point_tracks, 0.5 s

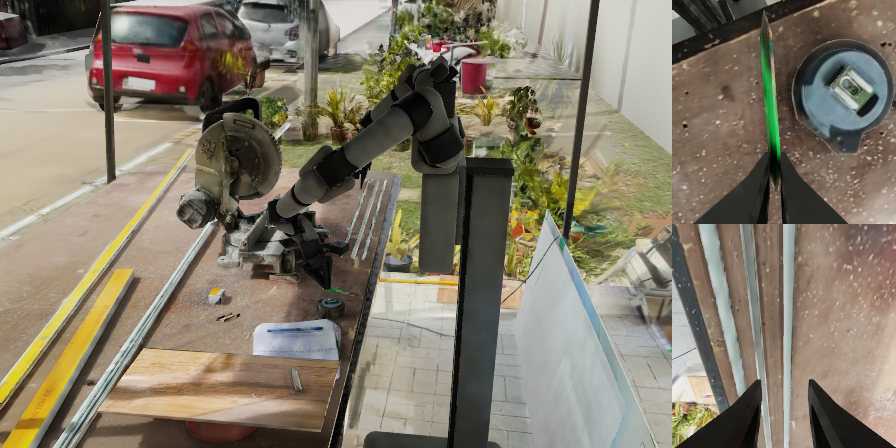R 75 -138 2490, 1 88 47, -99 -5 13, 29. L -27 167 1883, 36 92 11, -51 30 -81, 6. Camera 853, 0 -94 -34
0: (356.8, 155.0, 2.434)
1: (363.6, 186.2, 2.487)
2: (350.0, 185.5, 2.494)
10: (310.0, 244.6, 1.869)
11: (323.7, 286.9, 1.872)
12: (328.7, 283.3, 1.893)

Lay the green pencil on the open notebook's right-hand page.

0: (356.7, 154.9, 2.434)
1: (363.6, 186.1, 2.487)
2: (349.9, 185.5, 2.494)
10: (307.4, 235.9, 1.848)
11: (321.9, 278.2, 1.854)
12: (325.6, 275.5, 1.870)
